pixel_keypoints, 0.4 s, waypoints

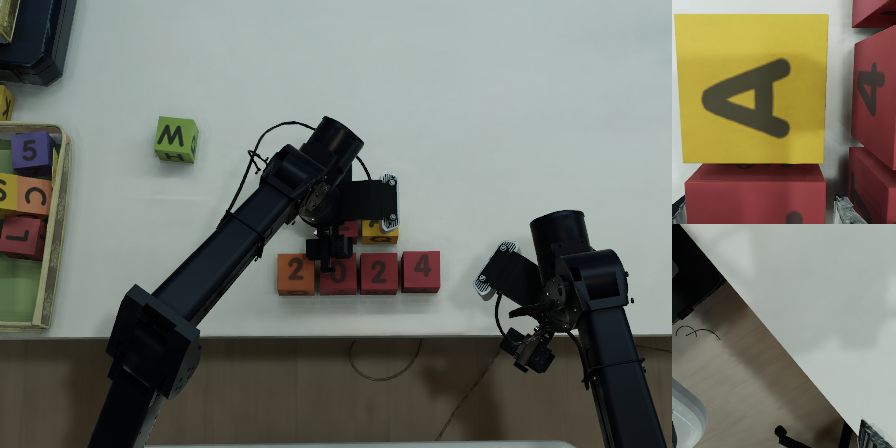R 261 117 1242, 2 24 97, 58 -79 18, 77. L 6 -5 1357, 28 23 93, 0 97 -24, 60. Camera 1361, 0 -24 -97

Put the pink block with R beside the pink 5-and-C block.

R728616500687688500731590500 L469449468498531470497439472
